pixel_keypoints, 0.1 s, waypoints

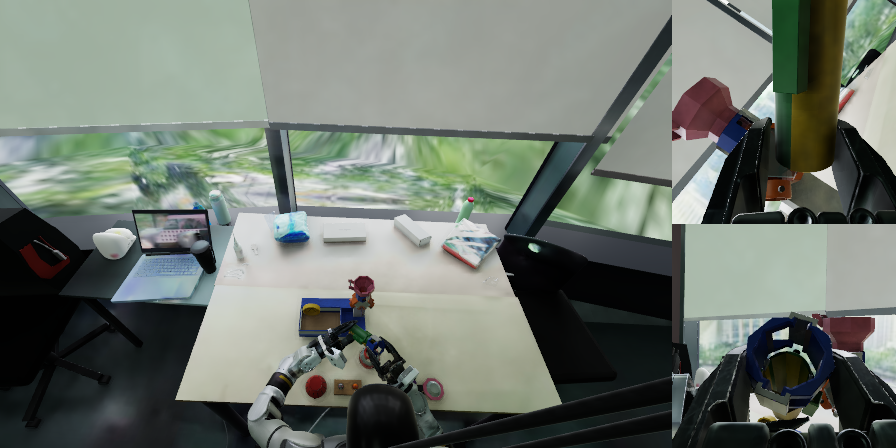R 104 321 797, -55 -82 14, 79 -45 42, 40. L 62 305 883, 86 -49 12, 42 83 36, 29. Camera 1016, 0 -70 -71

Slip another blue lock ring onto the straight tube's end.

R564741503536684514541677492 L486688500522658494520652506
